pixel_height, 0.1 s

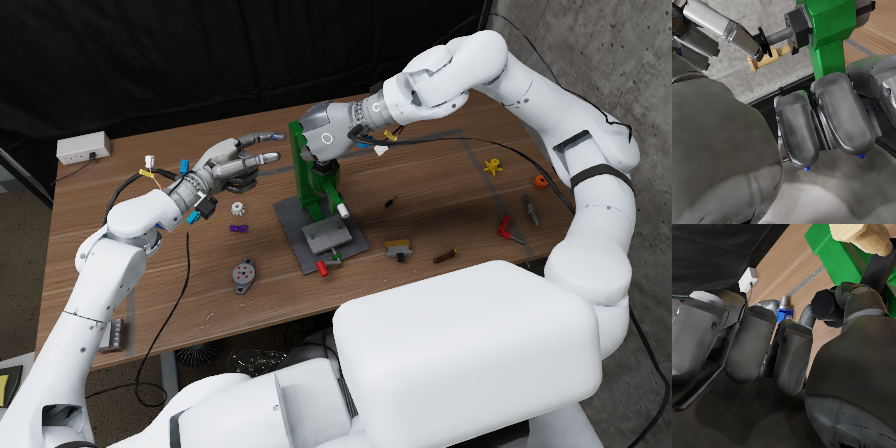R -28 608 585, -17 60 78, 97 -1 22, 23, tips -60 -147 231, -58 -180 232, -30 -144 134, -9 -147 131, 10 -154 122. L -108 599 540, 100 5 -2, -1 51 86, 95, tips -74 115 223, -78 229 222, -30 153 127, -9 155 124, 10 161 115. Camera 993, 0 84 54, 100 0 0

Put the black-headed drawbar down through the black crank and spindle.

R323143378500500500478i500500500 L280155394500500500500
